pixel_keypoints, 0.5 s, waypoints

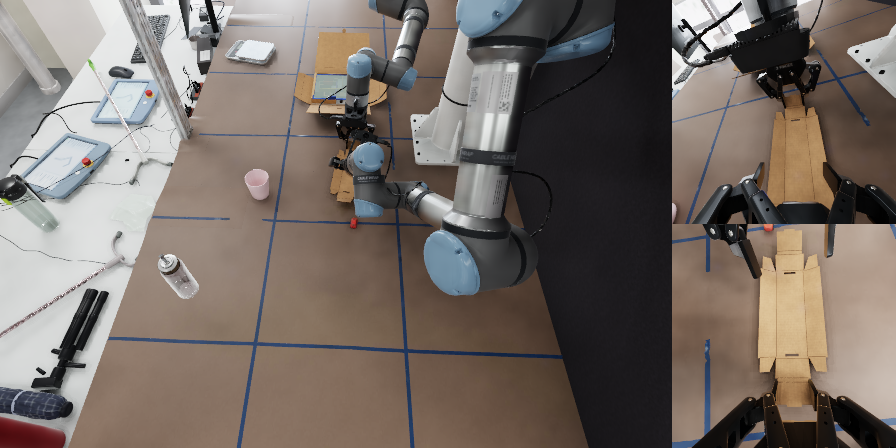R 67 -287 1423, -2 70 71, -99 -12 9, 48. L 45 -182 1295, -13 -3 99, 96 25 13, 87. Camera 1020, -1 -57 -82

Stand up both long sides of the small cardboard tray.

R517343498518387500511385497 L519413500527425499499413500
